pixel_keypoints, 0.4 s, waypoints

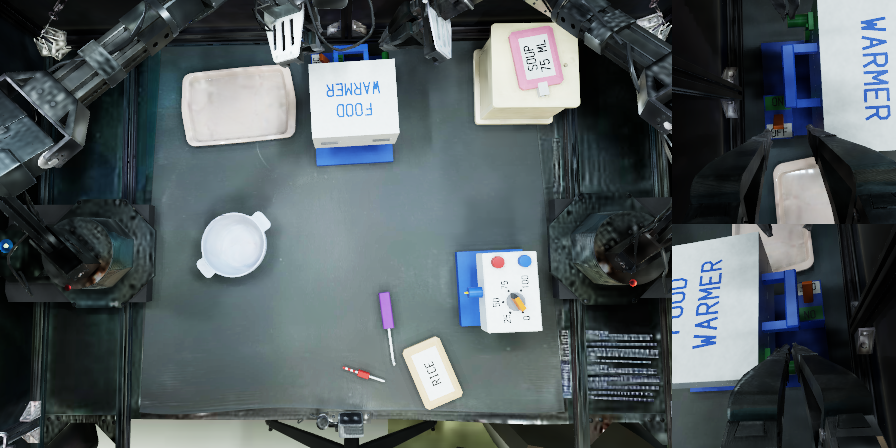R 82 -305 748, -75 19 63, -5 -97 23, 0. L -31 -305 732, 50 2 87, 5 100 -6, 25. Camera 871, -2 -7 -100

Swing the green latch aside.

R608185522546244521545230521 L436175500482242500481206500
